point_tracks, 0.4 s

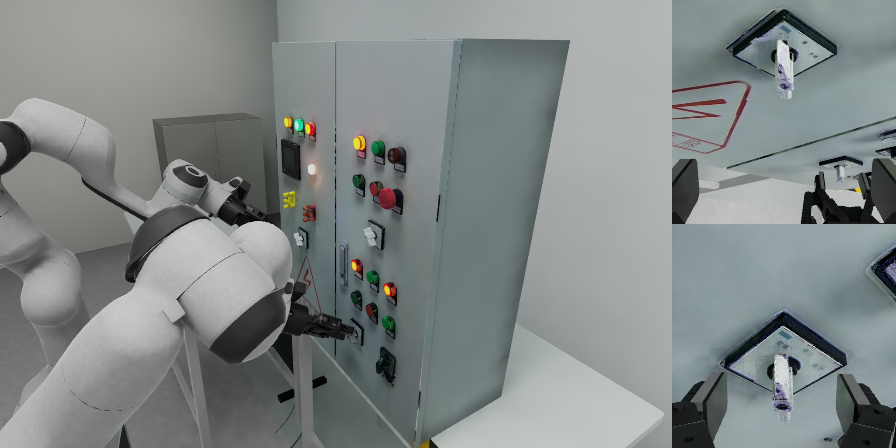R 20 270 1059, 92 31 24, 36 -40 -85, 56. L -181 39 1194, 82 57 7, 37 -42 -83, 85. Camera 835, 0 -92 -38
0: (298.7, 320.1, 1.030)
1: (338.6, 335.4, 1.091)
2: (350.0, 329.9, 1.027)
10: (235.7, 213.2, 1.185)
11: (276.2, 230.1, 1.150)
12: (267.0, 245.0, 1.237)

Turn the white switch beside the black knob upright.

0: (301.2, 326.0, 1.024)
1: (340.6, 344.0, 1.081)
2: (352.4, 337.8, 1.018)
